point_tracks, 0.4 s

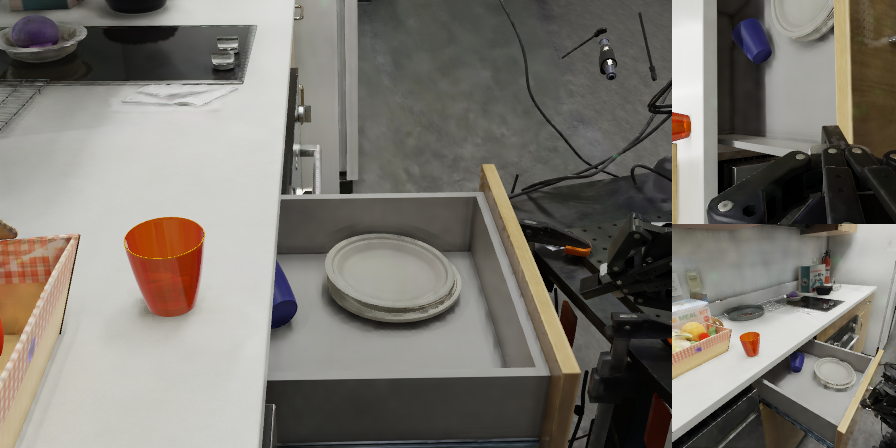R 263 64 854, -74 33 59, 62 67 41, 1. Camera 713, 0 -86 -52
0: (710.8, 249.8, 0.783)
1: (588.1, 279.6, 0.850)
2: (598.2, 292.6, 0.858)

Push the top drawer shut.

0: (731.5, 300.2, 0.814)
1: (608.4, 316.7, 0.879)
2: (616.7, 329.9, 0.888)
